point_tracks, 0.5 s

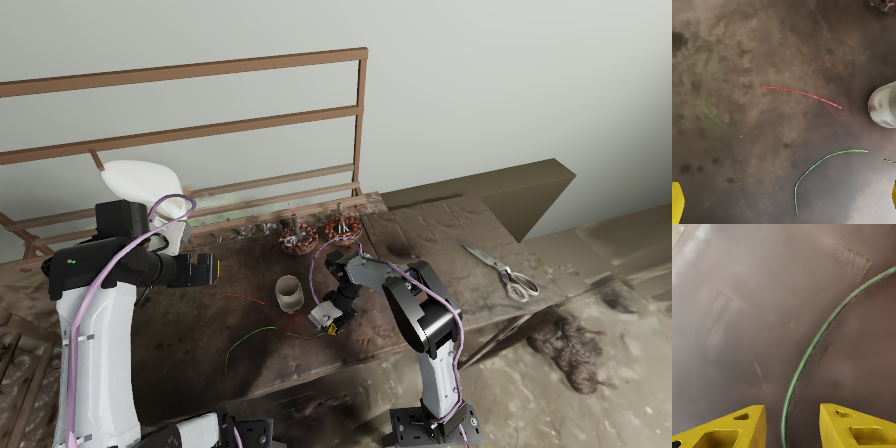R -24 297 792, -41 84 36, -73 -54 43, 23. L -322 101 586, -4 20 98, 100 -5 5, 94. Camera 817, 0 -65 -76
0: (345.3, 295.6, 0.750)
1: (333.1, 331.7, 0.783)
2: (322.6, 321.3, 0.802)
10: (150.8, 269.1, 0.468)
11: (213.0, 269.7, 0.588)
12: (158.4, 272.9, 0.583)

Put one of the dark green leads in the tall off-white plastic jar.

0: (346.2, 298.1, 0.765)
1: (334.9, 333.7, 0.798)
2: (324.5, 323.6, 0.817)
10: (150.8, 269.2, 0.468)
11: (213.0, 269.7, 0.588)
12: (158.4, 272.9, 0.583)
